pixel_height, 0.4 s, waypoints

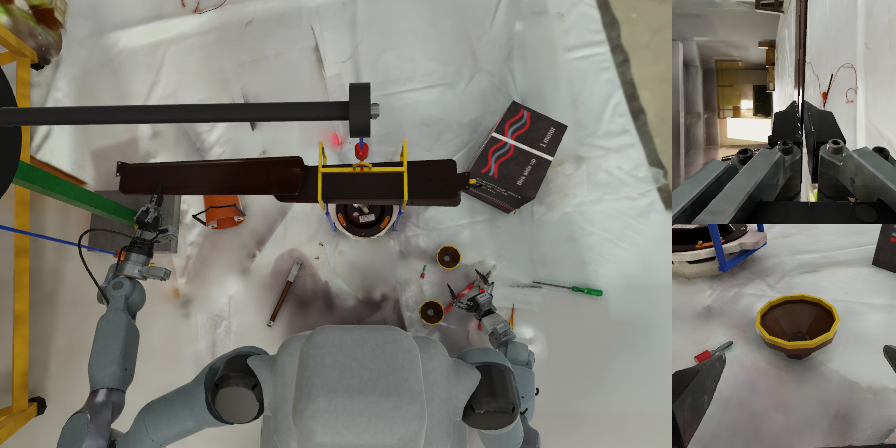R 310 1519 114, -41 38 83, 90 -1 44, 101. L -541 1146 325, 18 12 98, 2 99 -12, 4. Camera 1591, -6 98 19, 100 6 0

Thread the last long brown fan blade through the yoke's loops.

R461277072500500500501 L175187450478502499496
